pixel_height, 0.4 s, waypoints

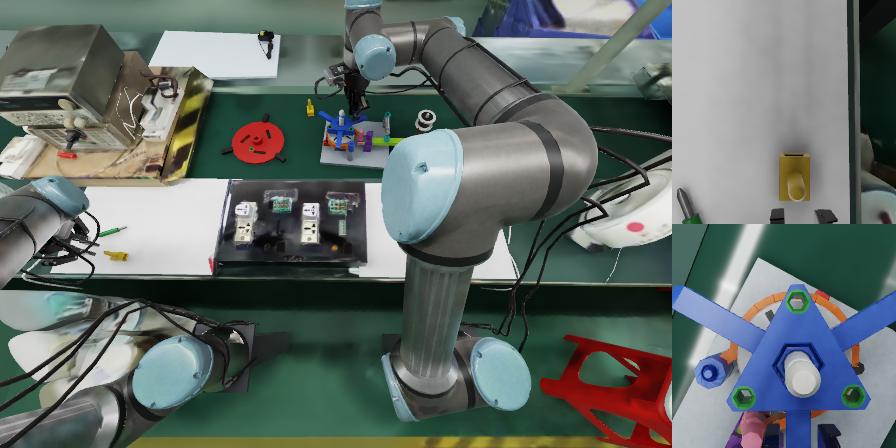R 58 608 625, 0 100 0, -39 0 92, 24. L -668 658 197, 0 100 0, -3 0 -100, 20. Camera 753, 0 93 38, 100 0 0

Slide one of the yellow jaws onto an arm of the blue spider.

R390128178495496502500 L090249094500500500501
